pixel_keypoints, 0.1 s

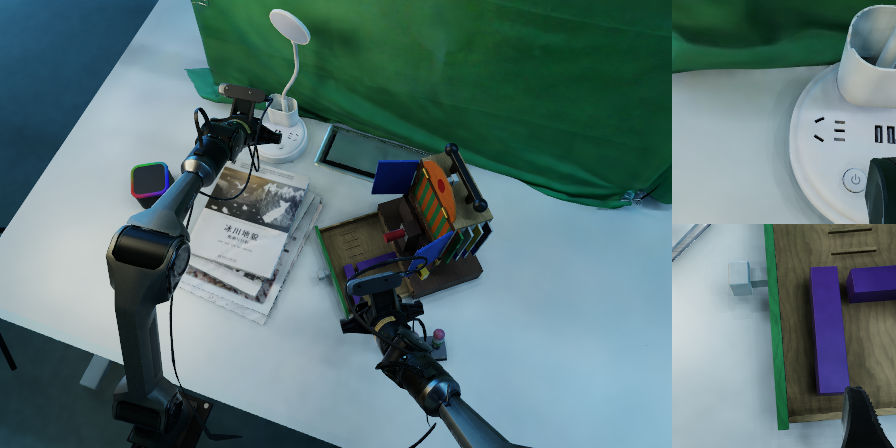R 69 143 961, -15 -23 96, 97 -21 10, 32. L -171 -209 1098, 13 -30 94, 97 24 -6, 0. Camera 1020, 0 -42 -91

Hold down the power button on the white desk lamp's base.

R545649510515615507544605509 L403368505426364506417361506
